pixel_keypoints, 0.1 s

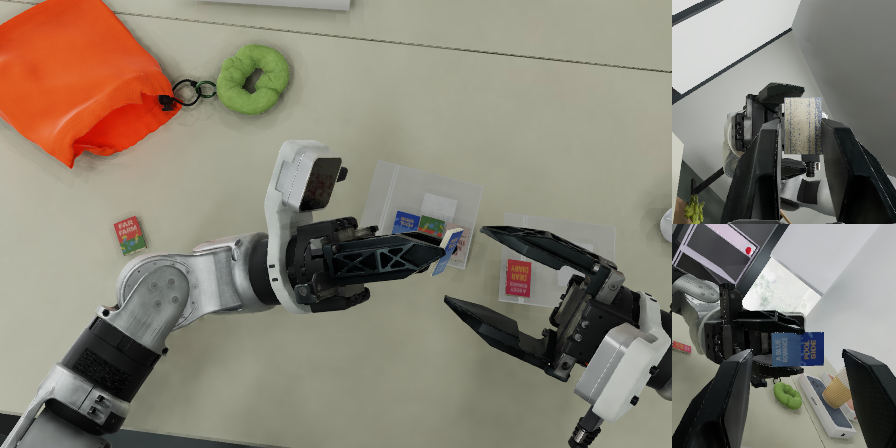R 91 31 523, -92 -39 -1, 38 -87 -31, 47. L 63 14 532, 86 -14 -50, -49 10 -87, 20. Camera 689, 0 -36 -93

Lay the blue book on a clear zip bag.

R799667506607629510652487507 L445563500587536510604528490
